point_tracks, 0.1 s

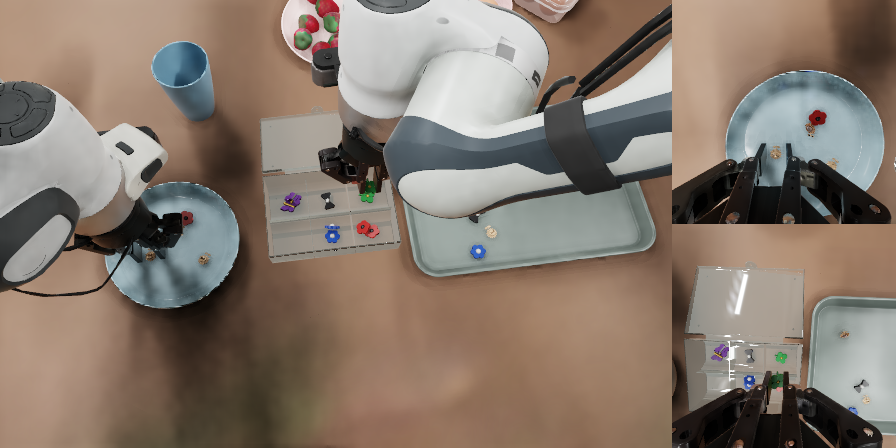R 45 -56 744, 0 38 93, 99 -15 6, 17. L -261 37 769, 1 37 93, 99 -13 4, 28. Camera 750, -1 -36 -93
0: (374.8, 135.3, 0.632)
1: (355.6, 184.3, 0.742)
2: (382.9, 180.2, 0.745)
10: (116.4, 218.3, 0.658)
11: (166.3, 248.5, 0.770)
12: (131.5, 253.1, 0.768)

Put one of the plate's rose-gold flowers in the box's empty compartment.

0: (373.0, 133.0, 0.634)
1: (360.3, 181.1, 0.744)
2: (374.9, 179.0, 0.745)
10: (116.3, 218.4, 0.657)
11: (166.3, 248.6, 0.770)
12: (131.4, 253.3, 0.768)
